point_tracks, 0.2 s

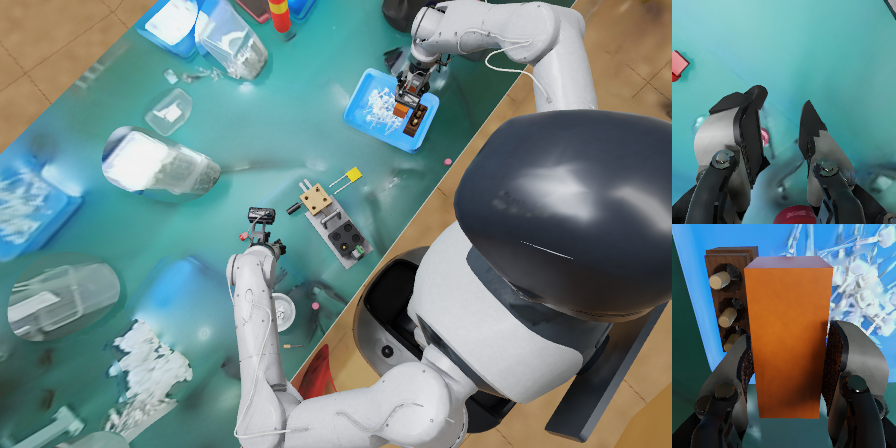R 223 -396 1159, -11 42 90, -89 -45 9, 45. L -184 54 1084, 3 -23 97, 100 6 -1, 19. Camera 1179, 1 -20 -98
0: (419.0, 67.3, 1.051)
1: (416.3, 102.3, 1.156)
2: (397.4, 93.7, 1.162)
10: (264.6, 254.8, 0.967)
11: (280.0, 242.6, 1.084)
12: (266.7, 241.8, 1.084)

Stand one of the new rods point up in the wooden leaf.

0: (418.7, 67.3, 1.050)
1: (413.7, 101.3, 1.156)
2: (399.1, 94.5, 1.160)
10: (251.6, 274.3, 0.963)
11: (266.9, 259.2, 1.079)
12: (253.3, 259.4, 1.079)
